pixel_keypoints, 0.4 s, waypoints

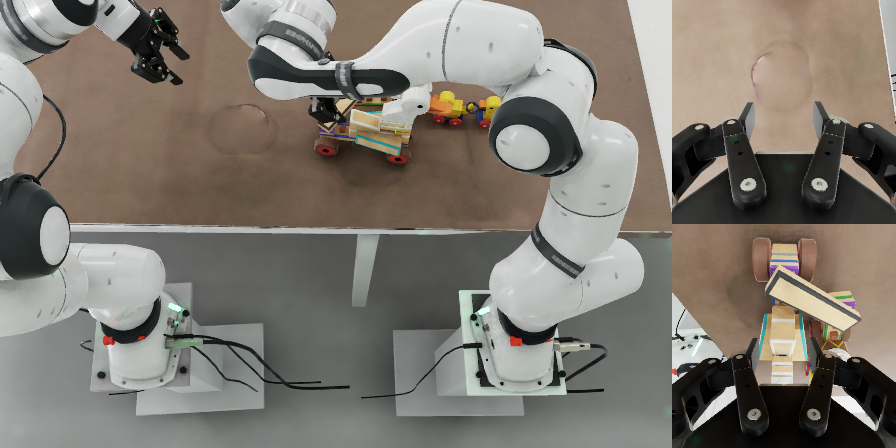R 12 -237 1175, 49 38 79, 11 -92 37, 55. L -304 -303 1125, 46 38 80, -13 92 -36, 57. Camera 1153, 0 -36 -93

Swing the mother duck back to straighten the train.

R475276495505353495509301497 L295207496334293499344245499
